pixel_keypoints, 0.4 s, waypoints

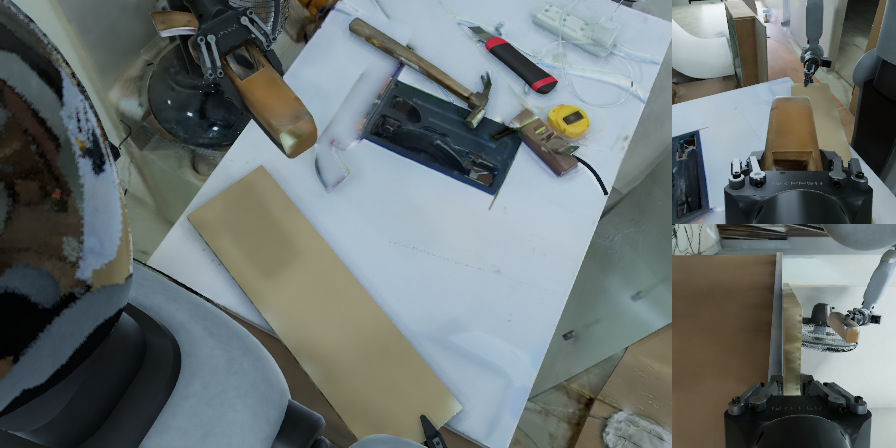R 123 280 915, -43 -81 41, 0 -45 -89, 19. L -99 -174 903, 49 84 23, -79 54 -28, 63. Camera 953, 0 -45 -89

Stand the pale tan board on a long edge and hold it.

R632891496587798488589793506 L382194500415324506441300494
